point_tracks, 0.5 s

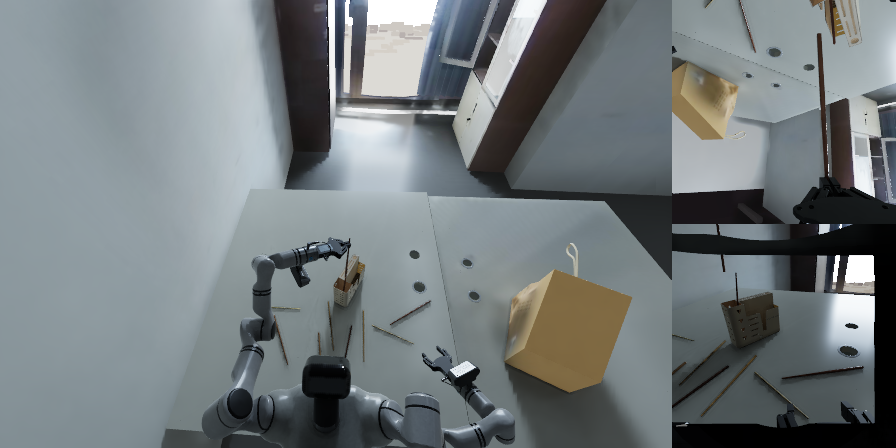R 383 514 1115, -33 -25 91, 92 -29 25, 62. L 44 78 1048, 85 -16 50, -48 -65 60, 4. Camera 1349, 0 -63 -78
0: (453.6, 375.6, 1.006)
1: (423.5, 357.5, 1.105)
2: (440.7, 349.1, 1.126)
10: (319.5, 251.6, 0.988)
11: (346.1, 242.6, 1.055)
12: (349.3, 247.0, 1.041)

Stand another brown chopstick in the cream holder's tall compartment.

10: (320.0, 261.7, 1.043)
11: (345.5, 252.8, 1.109)
12: (348.1, 256.4, 1.097)
